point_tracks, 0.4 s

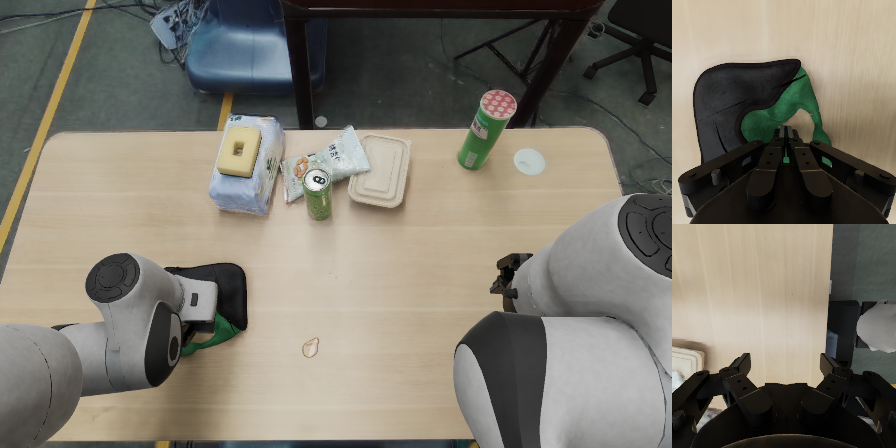R 223 134 581, 2 39 92, -2 92 -39, 85. L -276 188 860, 3 37 93, -1 93 -37, 1. Camera 902, -1 -40 -92
0: (540.2, 304.8, 0.470)
1: (497.7, 285.9, 0.601)
2: (508.1, 365.3, 0.561)
10: (173.7, 307.5, 0.748)
11: (195.9, 324.4, 0.856)
12: (197.2, 313.5, 0.864)

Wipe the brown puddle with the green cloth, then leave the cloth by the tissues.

10: (220.1, 327.7, 0.746)
11: (234.9, 343.4, 0.852)
12: (236.1, 333.0, 0.860)
